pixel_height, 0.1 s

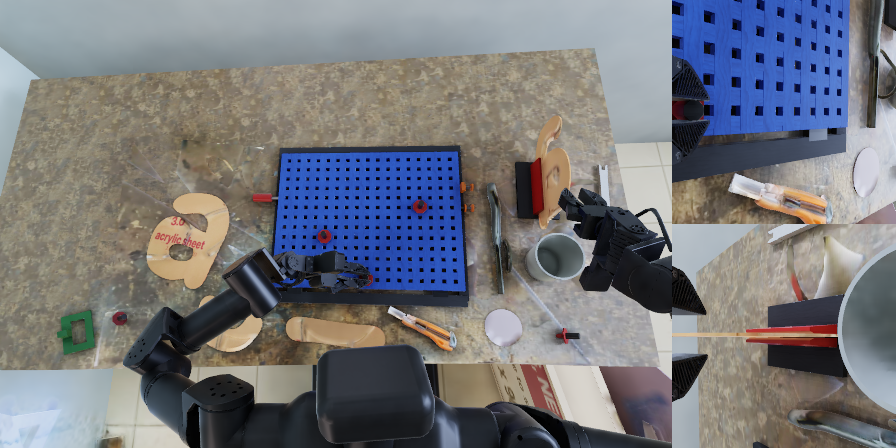R 462 912 325, 6 70 71, -100 0 8, 30. L -26 1068 166, 73 68 -3, -4 0 -100, 15. Camera 1127, -9 95 28, 100 9 0

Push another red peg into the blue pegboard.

R574195214500500500499 L364278056500500500485
